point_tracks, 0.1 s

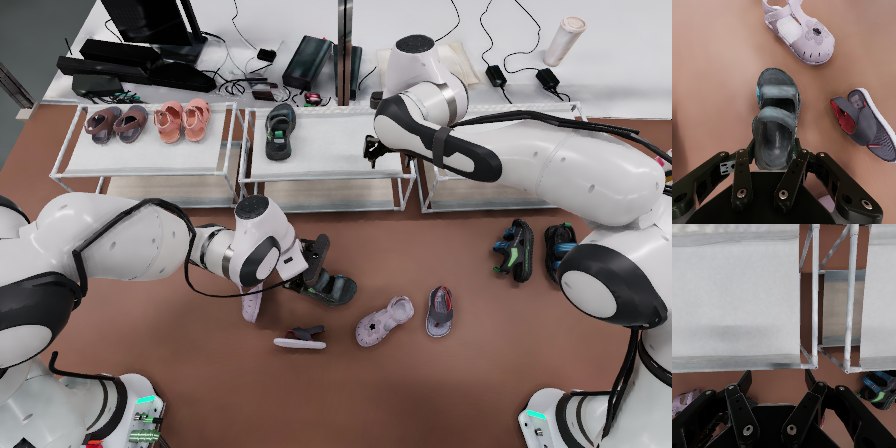R 142 -154 958, 0 46 89, 100 -3 1, 85. L -77 147 1002, 26 52 82, -31 84 -44, 58. Camera 1012, 0 -46 -89
0: (396.5, 134.6, 0.851)
1: (370.0, 166.0, 0.957)
2: (409.9, 164.9, 0.958)
10: (292.6, 258.0, 0.904)
11: (303.0, 290.2, 0.985)
12: (312.8, 264.6, 1.019)

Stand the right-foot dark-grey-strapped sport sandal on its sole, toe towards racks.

0: (396.5, 134.6, 0.851)
1: (370.0, 166.0, 0.957)
2: (409.8, 164.9, 0.958)
10: (290.1, 258.3, 0.886)
11: (306.4, 280.6, 0.980)
12: (306.3, 267.0, 0.998)
